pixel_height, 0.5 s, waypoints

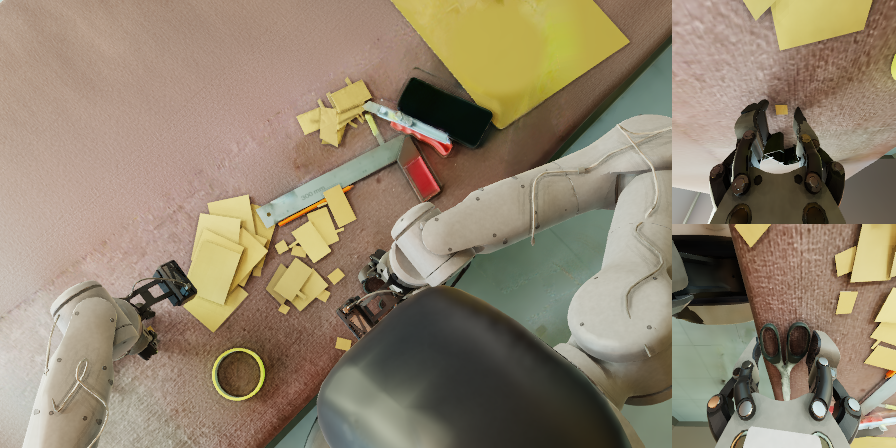R 82 1161 115, -20 96 -17, -64 0 77, 66. L -317 1157 42, 1 100 0, 63 -1 -78, 31. Camera 1173, 0 98 19, 100 0 0

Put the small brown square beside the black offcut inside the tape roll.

R385289011500500500474 L146332008500500500499
